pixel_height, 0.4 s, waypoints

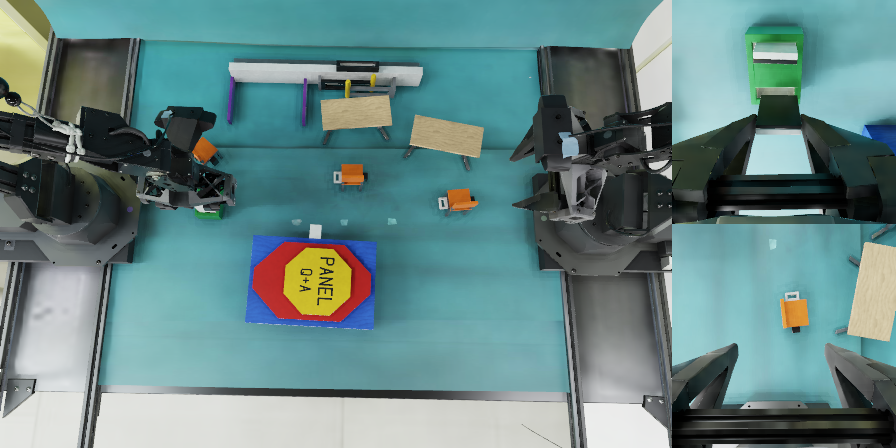R 273 648 215, -48 88 2, 3 0 100, 66. L -239 792 221, 1 100 -1, 100 -1 -3, 32. Camera 869, 0 97 22, 100 0 0

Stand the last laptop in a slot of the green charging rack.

R519180221500500500501 L202202074500500500489
